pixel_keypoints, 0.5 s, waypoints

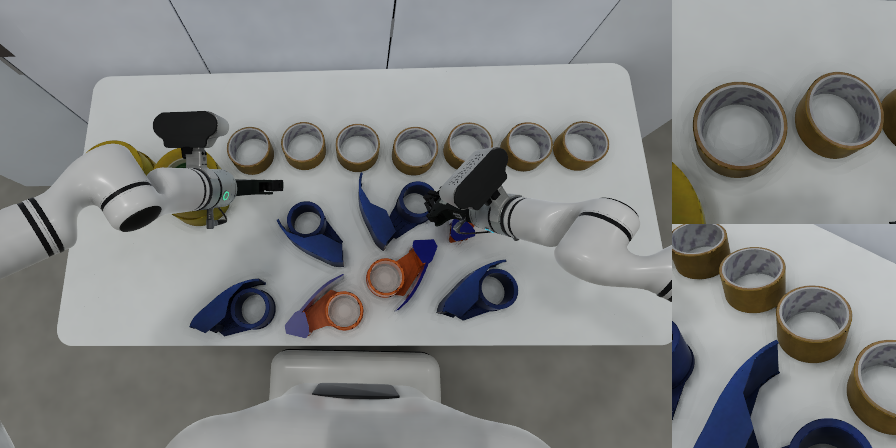R 173 -48 774, -37 -19 91, 71 -69 15, 0. L -132 -70 769, 29 -11 95, 96 3 -28, 46. Camera 849, -4 -24 -97

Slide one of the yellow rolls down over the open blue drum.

R638475500 L349449489406451493372435489
